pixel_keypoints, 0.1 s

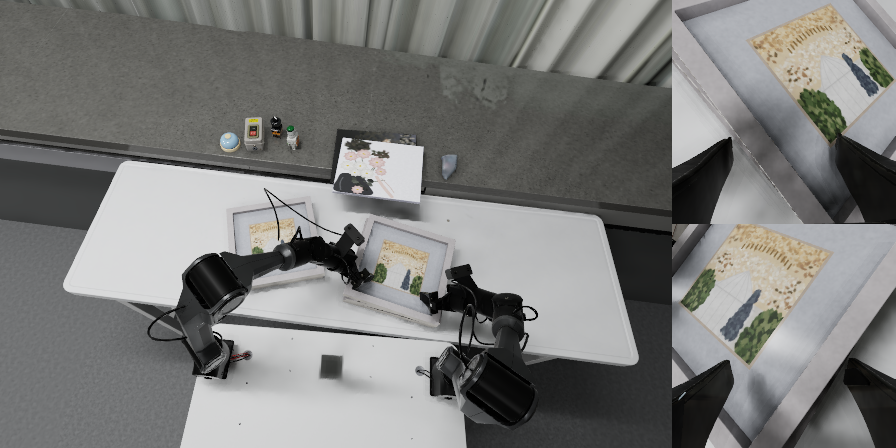R 269 182 959, -42 -6 91, 90 -14 41, 85. L 65 116 992, 58 23 78, 53 62 -58, 85. Camera 1001, 2 -46 -89

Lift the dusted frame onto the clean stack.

R631620507581611505614596508 L499558511534588511514552507
